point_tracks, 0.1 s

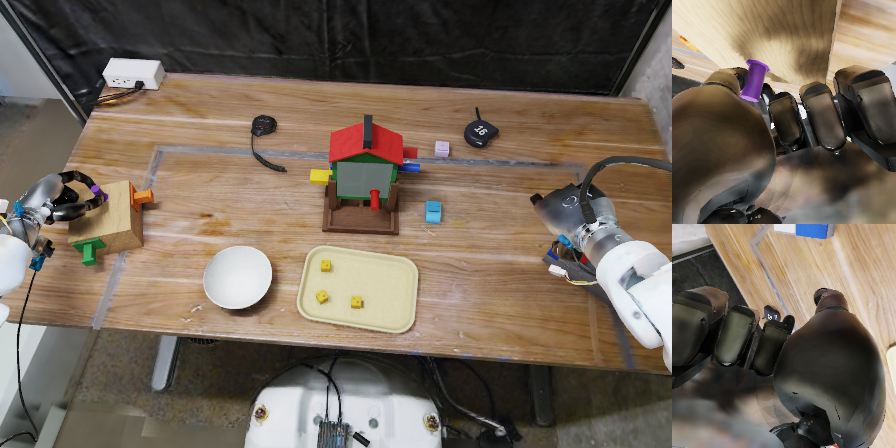R 360 11 765, 23 25 94, 11 95 -28, 35, tips 3 -135 244, 3 -179 244, 13 -139 144, 30 -147 140, 45 -146 122. L -500 -65 977, 50 -4 87, -70 -61 37, 14, tips -36 147 235, -38 171 236, -17 145 149, 0 151 138, 18 158 128. Camera 900, 0 -52 -86
0: (572.7, 210.5, 0.652)
1: (550.7, 214.6, 0.773)
2: (558.7, 246.6, 0.758)
3: (0.003, -0.135, 0.244)
4: (0.003, -0.179, 0.244)
5: (0.013, -0.139, 0.144)
6: (0.030, -0.147, 0.140)
7: (0.045, -0.146, 0.122)
10: (38.0, 192.5, 0.873)
11: (94.0, 188.6, 0.983)
12: (102.2, 198.1, 0.970)
13: (-0.036, 0.147, 0.235)
14: (-0.038, 0.171, 0.236)
15: (-0.017, 0.145, 0.149)
16: (0.000, 0.151, 0.138)
17: (0.018, 0.158, 0.128)

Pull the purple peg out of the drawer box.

0: (572.9, 210.4, 0.652)
1: (550.8, 214.2, 0.773)
2: (558.8, 246.8, 0.757)
10: (37.0, 191.5, 0.870)
11: (95.0, 189.6, 0.977)
12: (99.8, 195.2, 0.970)
